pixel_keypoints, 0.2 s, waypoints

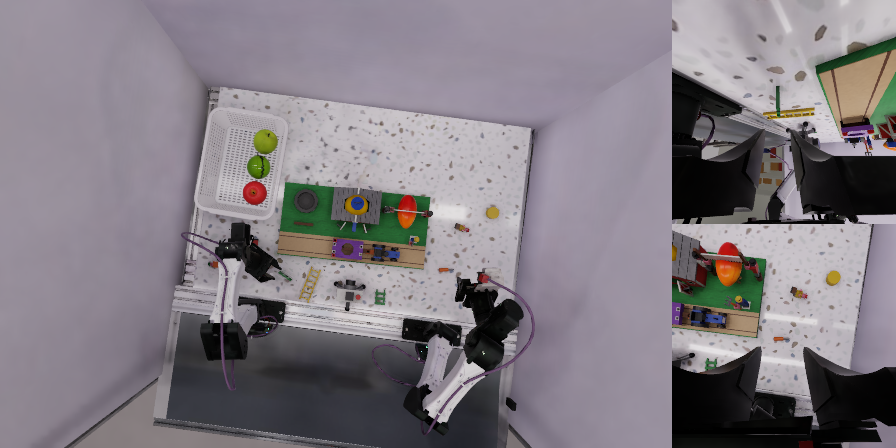R 384 160 1183, -2 -73 68, 100 -3 0, 53. L -204 156 1347, 30 24 92, 56 -83 3, 35. Camera 1429, -1 -4 -100

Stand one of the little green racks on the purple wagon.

R643638500619584500646583500 L423563515445562513436582513
